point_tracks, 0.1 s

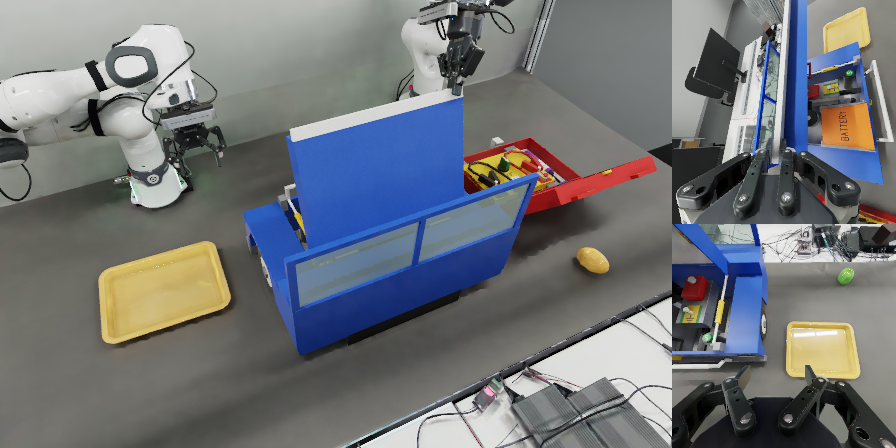R -343 -135 1189, 16 90 40, -91 29 -29, 84. L 267 -303 1053, -15 98 12, -43 -18 88, 15. Camera 1077, 0 -70 -71
0: (188.3, 124.8, 1.141)
1: (221.7, 166.0, 1.205)
2: (181.1, 176.5, 1.174)
10: (464.0, 35.5, 1.039)
11: (449.1, 90.8, 1.069)
12: (459.4, 89.6, 1.038)

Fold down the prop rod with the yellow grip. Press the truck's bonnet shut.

0: (177.9, 120.0, 1.142)
1: (212.3, 160.6, 1.210)
2: (171.5, 171.5, 1.179)
10: (449.6, 37.4, 1.085)
11: (439.8, 90.4, 1.106)
12: (444.8, 89.4, 1.088)
